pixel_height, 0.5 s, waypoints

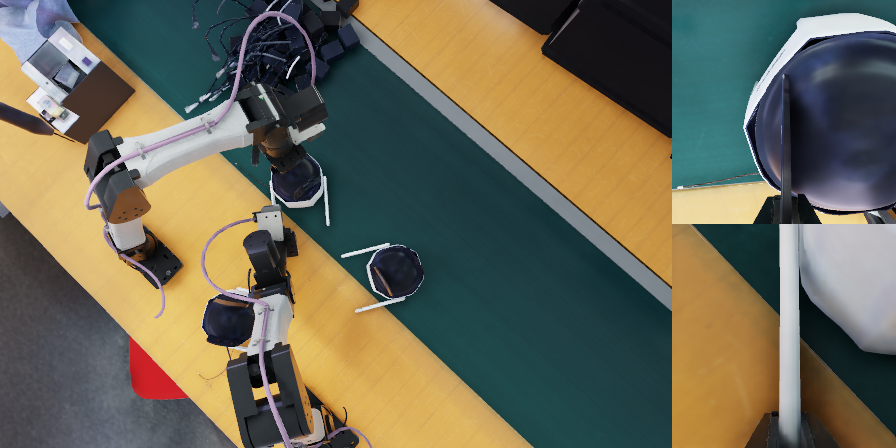R -165 964 118, -9 70 71, 99 0 12, 7. L -131 851 252, -2 100 1, 64 2 -77, 3. Camera 983, -2 99 12, 100 2 0

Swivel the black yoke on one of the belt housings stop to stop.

R275225022500500500498 L275172131500389500497
